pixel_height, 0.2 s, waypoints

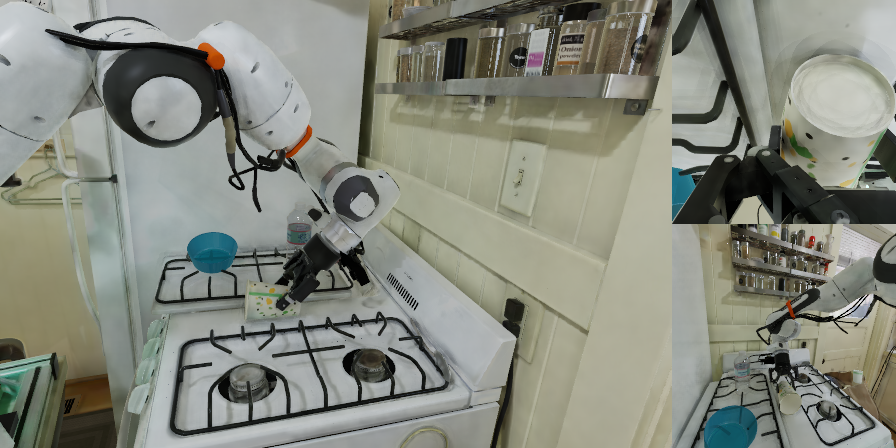R -99 425 753, -65 75 -15, 25 3 -97, 68. Camera 470, 2 32 95, 100 -6 0

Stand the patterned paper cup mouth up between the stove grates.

R280299043497497501508
